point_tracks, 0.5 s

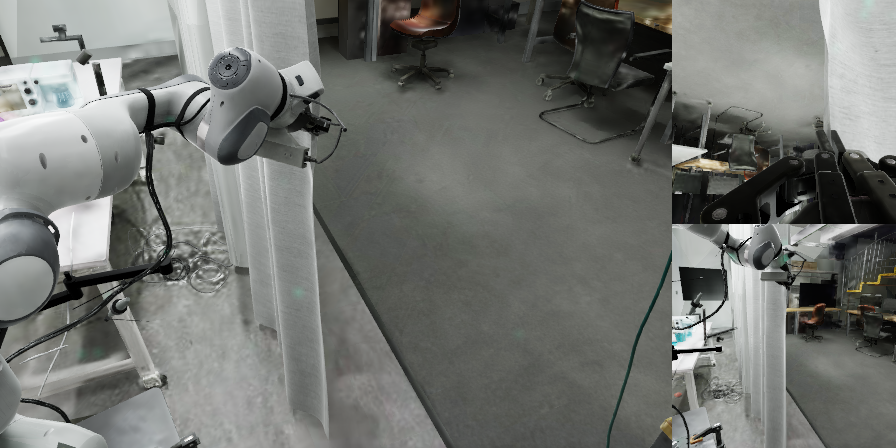R -46 -202 1030, 32 8 95, -91 -27 33, 3. Camera 1027, 0 -78 -62
0: (292.0, 113.1, 0.917)
1: (319.4, 131.0, 1.026)
2: (309.7, 128.8, 1.034)

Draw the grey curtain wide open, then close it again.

0: (308.0, 137.5, 0.842)
1: (335.4, 153.2, 0.952)
2: (326.1, 151.0, 0.958)
